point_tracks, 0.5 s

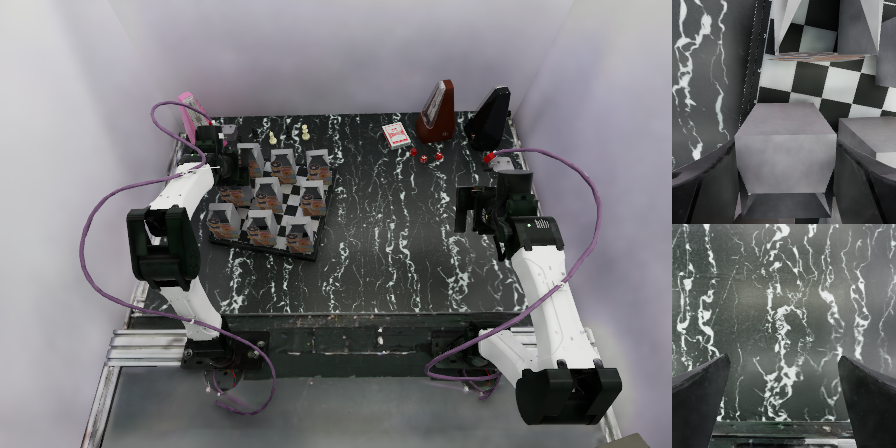R 326 -14 856, 3 -26 97, 100 -1 -3, 88. L -286 -126 1052, 2 -15 99, 100 -1 -3, 62. Camera 956, -3 -48 -88
0: (497.8, 232.6, 0.740)
1: (453.8, 218.2, 0.858)
2: (501.1, 217.6, 0.854)
10: (220.9, 181.0, 0.934)
11: (249.3, 179.3, 1.051)
12: (220.6, 179.7, 1.053)

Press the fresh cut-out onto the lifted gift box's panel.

0: (497.8, 232.6, 0.740)
1: (453.6, 218.2, 0.858)
2: (501.3, 217.5, 0.854)
10: (222.1, 183.3, 0.943)
11: (249.6, 182.6, 1.061)
12: (222.3, 183.0, 1.063)
